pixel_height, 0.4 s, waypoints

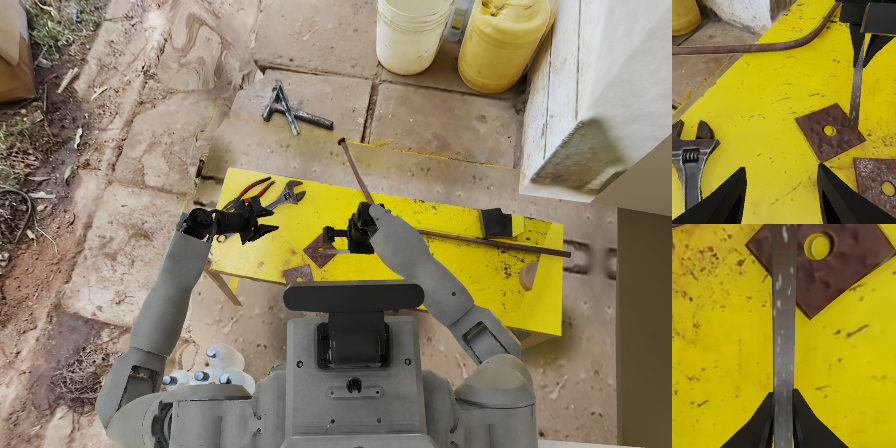R 44 1316 460, -18 98 -9, -4 8 100, 12. L -183 1231 512, 80 54 26, 31 0 -95, 44. Camera 1383, -1 93 38, 100 1 0

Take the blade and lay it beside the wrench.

R326211116503468500488 L287218139501498500501
